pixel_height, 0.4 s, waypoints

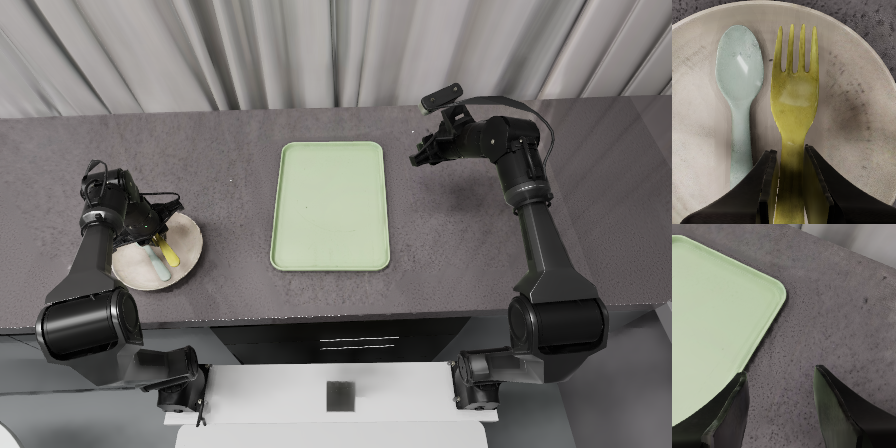R 176 577 553, -29 71 64, 87 -8 49, 36. L -390 740 438, -6 99 15, 78 -5 63, 14. Camera 798, -1 84 54, 100 1 0

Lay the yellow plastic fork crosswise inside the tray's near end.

R431143221500500500501 L227216066501464467495
